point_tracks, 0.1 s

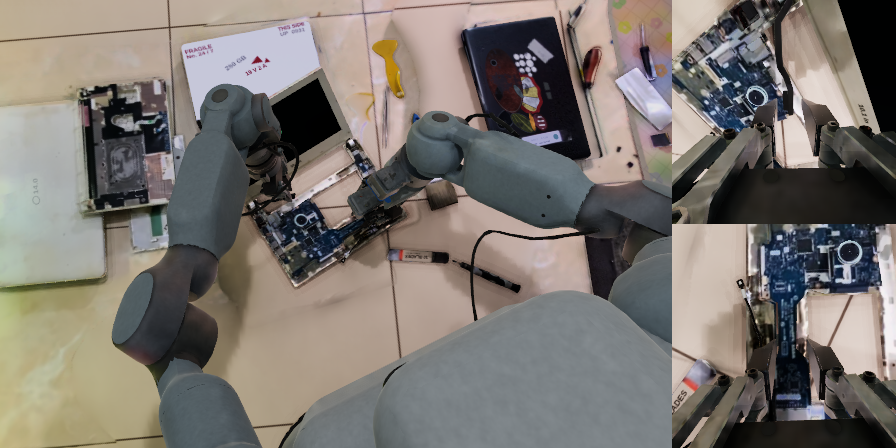R 44 -9 1341, -39 39 84, -54 -83 13, 28. L -90 -58 1328, 23 36 90, -4 -92 38, 21. Camera 1356, 0 -16 -99
0: (386.7, 192.7, 1.240)
1: (365.7, 229.4, 1.338)
2: (352.1, 208.8, 1.344)
10: (268.7, 166.5, 1.220)
11: (288.7, 184.2, 1.336)
12: (288.9, 203.7, 1.320)

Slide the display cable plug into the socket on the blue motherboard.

0: (386.8, 187.6, 1.234)
1: (359.8, 224.0, 1.327)
2: (349.3, 206.8, 1.332)
10: (268.7, 166.5, 1.220)
11: (288.6, 184.0, 1.336)
12: (288.9, 203.9, 1.320)
